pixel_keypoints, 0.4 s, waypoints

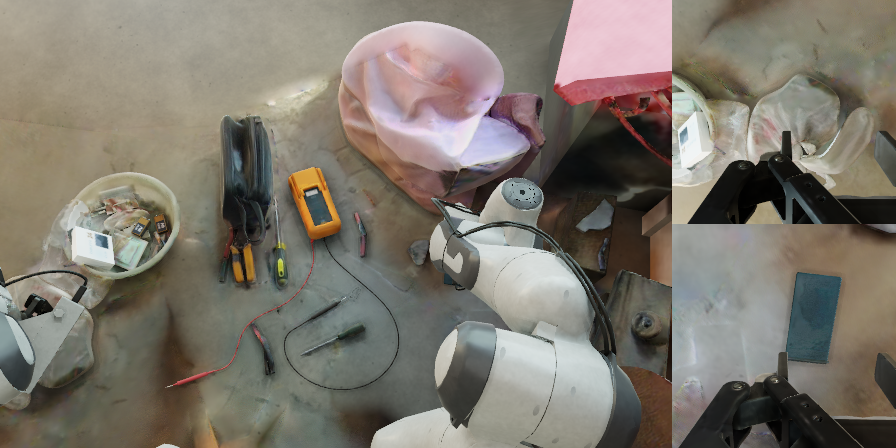R 313 84 1285, 0 40 92, 7 -92 39, 65. L -504 206 972, -9 35 93, -42 83 -36, 63. Camera 1315, 0 -40 -92

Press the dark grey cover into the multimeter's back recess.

R645529511632587510634530511 L171663500188714501216651499
